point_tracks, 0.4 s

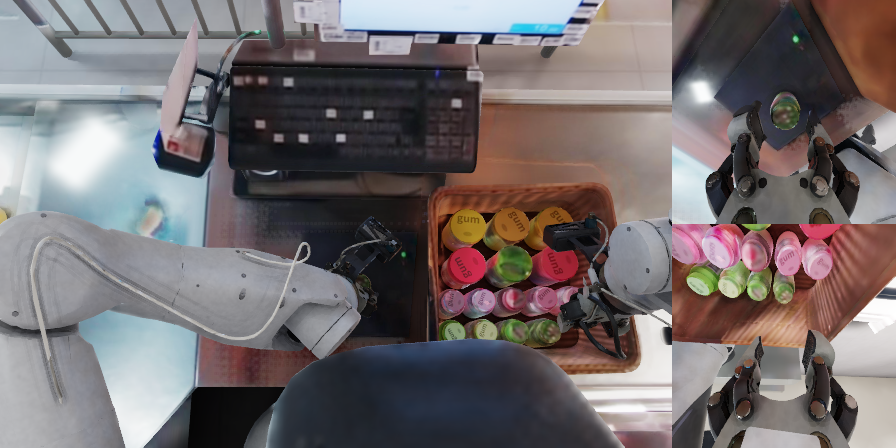R 363 145 742, 4 46 89, 99 -15 4, 57. L 40 105 880, 27 -4 96, 74 65 -18, 57. Camera 964, 0 -27 -96
0: (619.9, 294.6, 0.635)
1: (556.9, 326.2, 0.740)
2: (607.2, 318.2, 0.743)
10: (340.7, 296.1, 0.765)
11: (375.4, 298.9, 0.873)
12: (342.5, 269.1, 0.887)

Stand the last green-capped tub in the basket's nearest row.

0: (600.0, 284.6, 0.621)
1: (540.6, 321.8, 0.724)
2: (591.4, 308.8, 0.729)
10: (303.6, 287.5, 0.702)
11: (346.3, 289.6, 0.810)
12: (309.2, 259.4, 0.824)
